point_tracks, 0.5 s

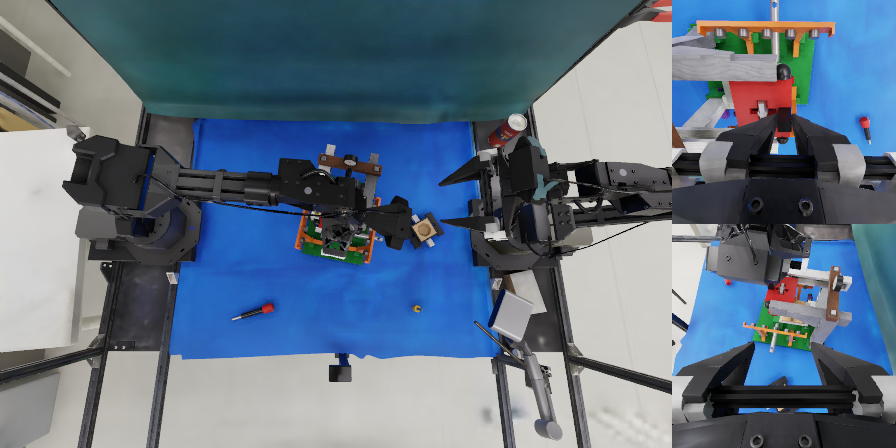R 204 -41 524, -82 9 56, 2 -98 19, 64. L 6 4 614, -3 21 98, -19 96 -21, 15. Camera 801, 2 -21 -98
0: (524.2, 191.9, 0.457)
1: (447.9, 224.4, 0.516)
2: (445.4, 180.4, 0.532)
10: (341.8, 212.3, 0.496)
11: (337.4, 233.7, 0.610)
12: (340.5, 218.2, 0.617)

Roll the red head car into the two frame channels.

0: (524.2, 192.0, 0.457)
1: (447.9, 224.6, 0.516)
2: (445.3, 180.4, 0.532)
10: (342.9, 208.7, 0.496)
11: (339.0, 227.6, 0.611)
12: (340.8, 218.7, 0.616)
